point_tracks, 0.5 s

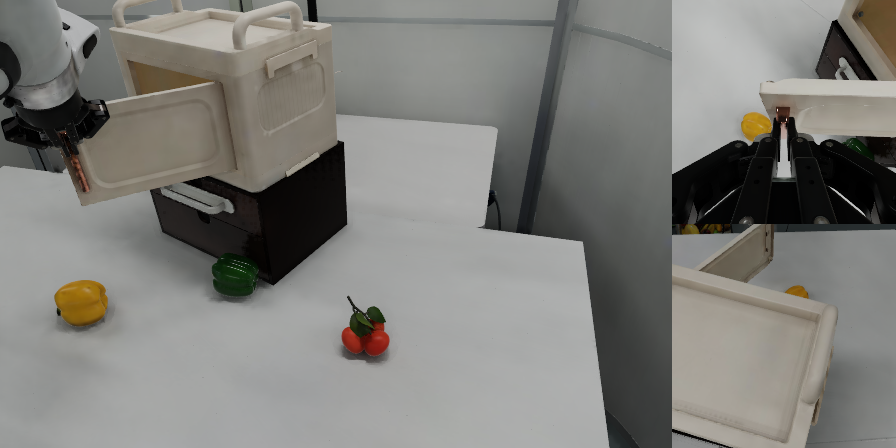R -390 -113 743, -26 33 91, 88 -30 36, 9. Camera 662, -5 -83 -56
0: (48.5, 101.3, 0.634)
1: (58.9, 149.2, 0.738)
2: (79.9, 144.3, 0.748)

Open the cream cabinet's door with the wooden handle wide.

0: (80.1, 115.2, 0.594)
1: (75.2, 167.1, 0.689)
2: (89.9, 162.0, 0.699)
